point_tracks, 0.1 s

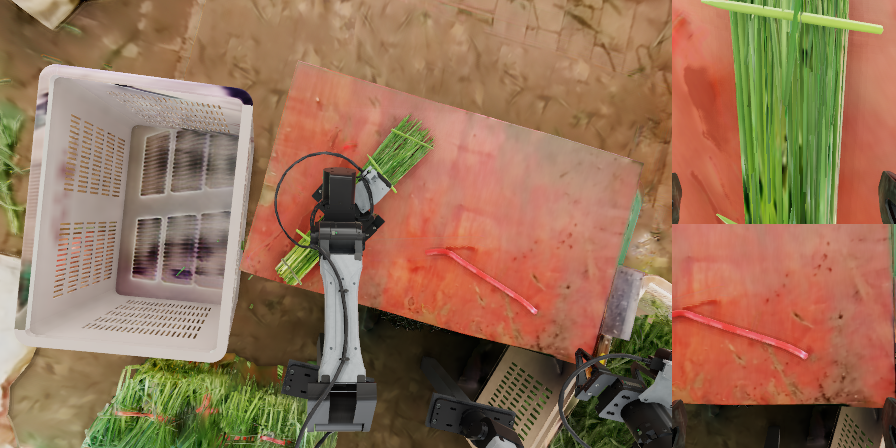R 456 232 667, 6 -49 87, 97 24 6, 98. L 36 -49 868, 20 -30 93, 74 68 6, 98. Camera 953, 5 2 -100
0: (655.2, 431.3, 0.563)
1: (577.0, 355.5, 0.663)
2: (642.7, 371.1, 0.670)
10: (342.5, 217.2, 0.756)
11: (372.6, 219.7, 0.872)
12: (332.6, 182.7, 0.864)

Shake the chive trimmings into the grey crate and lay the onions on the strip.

10: (346.6, 212.6, 0.792)
11: (375.0, 217.1, 0.908)
12: (337.2, 181.0, 0.902)
